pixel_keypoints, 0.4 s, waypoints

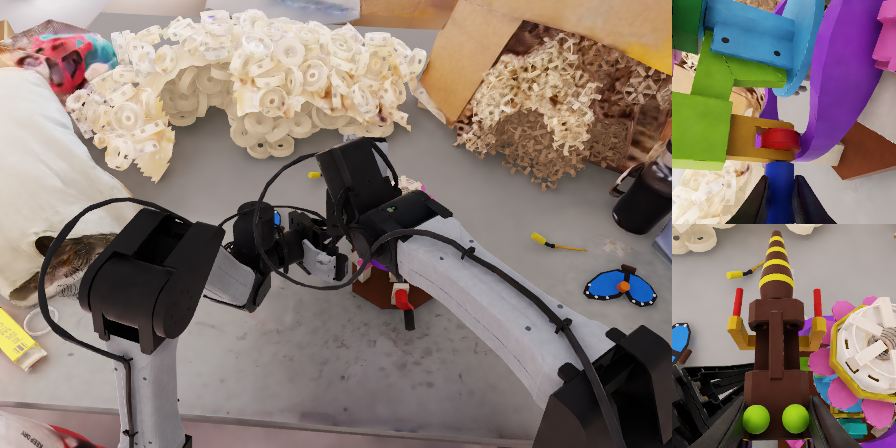R 37 -34 700, 0 -20 98, 100 0 0, 30. L 6 9 838, 81 -30 51, 0 86 51, 13. Camera 752, 0 -62 -78

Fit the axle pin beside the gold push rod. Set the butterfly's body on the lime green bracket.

R529488507518467506530466506 L447539500503516498504497502
